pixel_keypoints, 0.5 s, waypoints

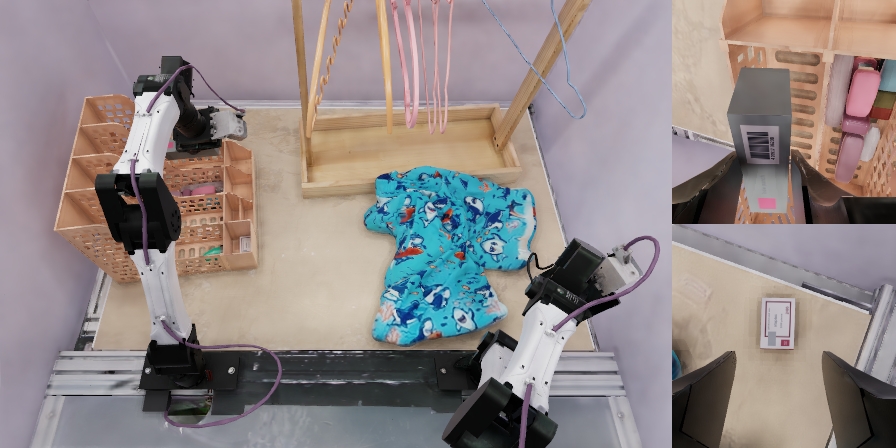R 490 150 889, 74 8 67, 33 83 -46, 63. L -332 -192 1019, 11 18 98, 10 98 -20, 34. Camera 953, 0 -48 -88

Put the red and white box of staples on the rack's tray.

R711611500723582500746635500 L334338469360372478359360470
